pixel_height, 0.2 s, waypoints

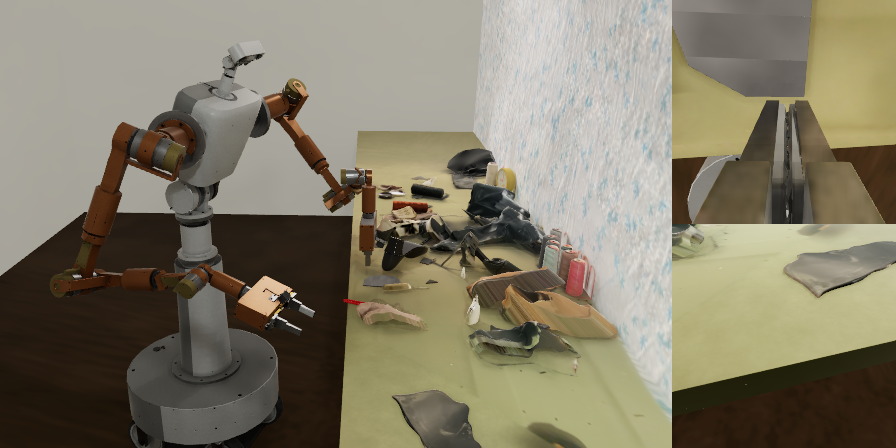R -81 742 1338, 90 33 -30, -32 0 -95, 84. L 103 792 1815, 1 100 -2, -12 -2 -99, 0. Camera 873, 0 34 94, 100 0 0

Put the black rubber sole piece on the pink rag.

R303321130500500500500 L368263074500500500540
